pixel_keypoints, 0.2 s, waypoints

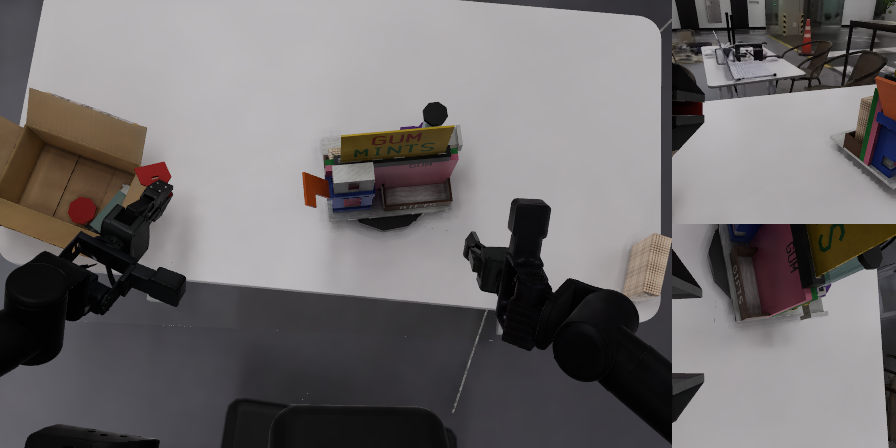R 244 29 1240, -3 -39 92, 100 6 6, 57. L -275 -49 1262, 41 -67 62, -17 62 77, 10. Camera 1420, 0 -23 -97

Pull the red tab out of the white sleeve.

R697584504656532505700538504 L262513492305445494305432501
